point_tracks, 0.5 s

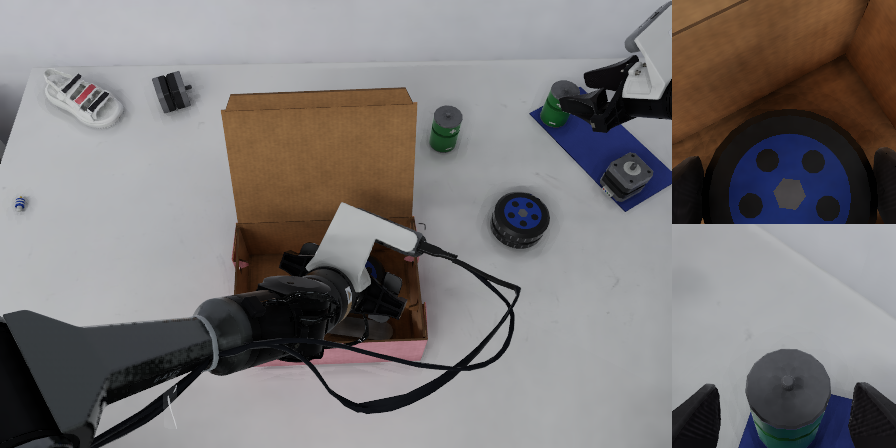R 335 -179 819, -57 -22 79, 71 -62 34, 53. L 25 62 729, 28 -8 96, 90 36 -23, 70. Camera 706, -2 -49 -87
0: (671.4, 97.1, 0.724)
1: (566.8, 107.4, 0.807)
2: (597.3, 78.3, 0.832)
10: (328.0, 294.7, 0.614)
11: (391.1, 289.6, 0.719)
12: (323.4, 261.4, 0.740)

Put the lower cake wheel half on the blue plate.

0: (671.4, 97.1, 0.724)
1: (566.7, 107.5, 0.807)
2: (597.4, 78.2, 0.832)
10: (326.5, 284.2, 0.590)
11: (375.8, 273.9, 0.699)
12: (337.9, 258.2, 0.710)
